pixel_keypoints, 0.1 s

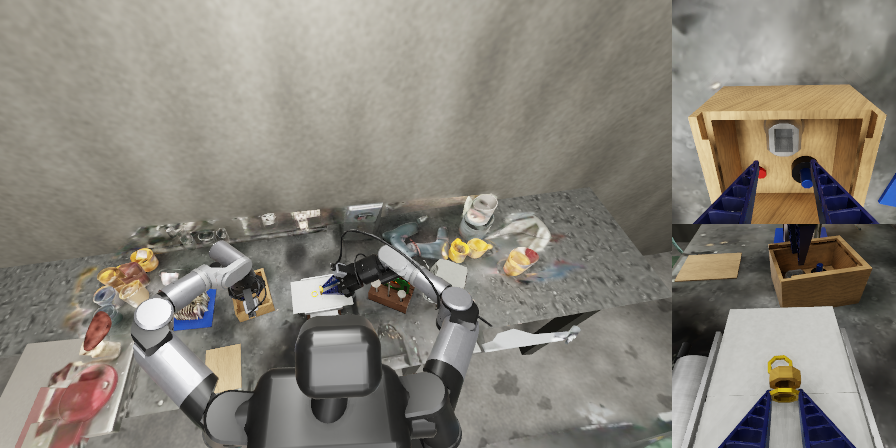R -44 240 1156, -86 42 29, -17 -77 62, 22. L -309 269 1165, 1 62 78, -93 29 -21, 42. Camera 1155, -1 -62 -78

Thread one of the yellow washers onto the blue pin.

R517580500489604502487592497 L409585495409611497423605495
